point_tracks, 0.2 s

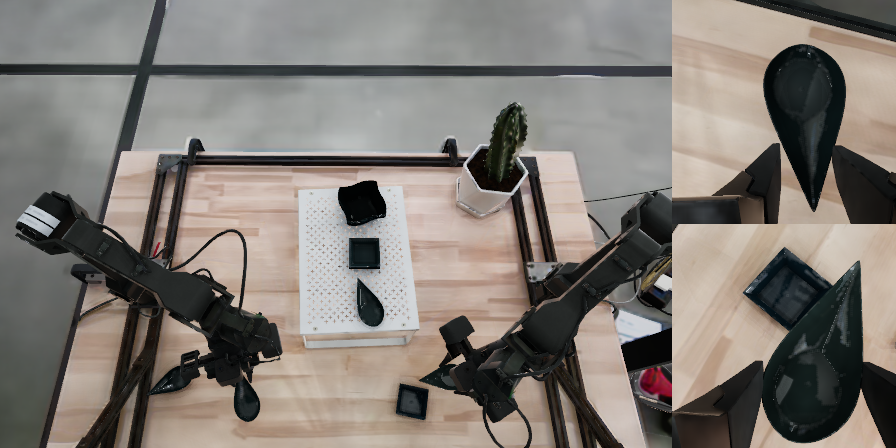R 228 299 903, -46 50 73, -45 -84 29, 50. L -185 301 893, 14 83 54, -96 25 -13, 24. Camera 1040, 0 -43 -90
0: (496.2, 359.3, 0.816)
1: (461.7, 393.7, 0.893)
2: (442.9, 360.3, 0.913)
10: (223.3, 336.2, 0.828)
11: (229.1, 382.8, 0.890)
12: (251.7, 375.9, 0.896)

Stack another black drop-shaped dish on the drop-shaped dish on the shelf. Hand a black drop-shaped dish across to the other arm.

0: (494.1, 359.1, 0.806)
1: (456.3, 390.0, 0.885)
2: (441.7, 360.4, 0.903)
10: (225.8, 332.7, 0.824)
11: (233.6, 379.1, 0.887)
12: (252.8, 373.3, 0.892)
